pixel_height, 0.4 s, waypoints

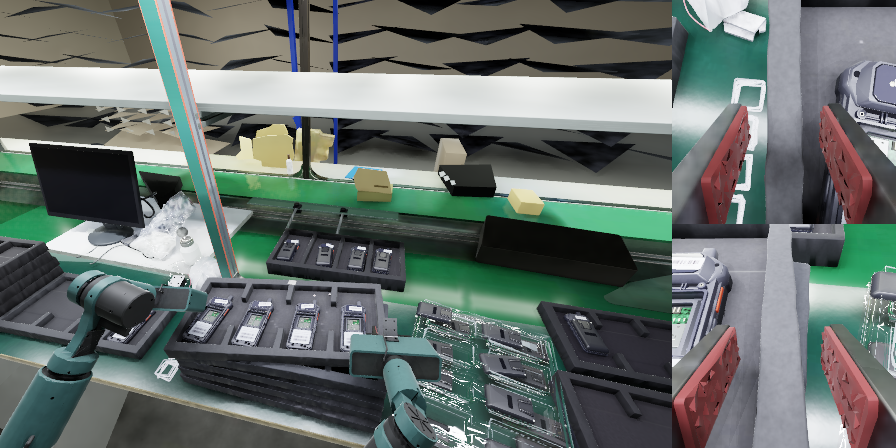R 106 539 366, 4 56 83, 100 1 -6, 33. L -358 535 442, 3 82 57, 100 0 -5, 28. Base. Camera 709, 0 56 83, 100 0 0

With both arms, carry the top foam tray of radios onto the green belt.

R383338151500500500499 L192309156500500500499
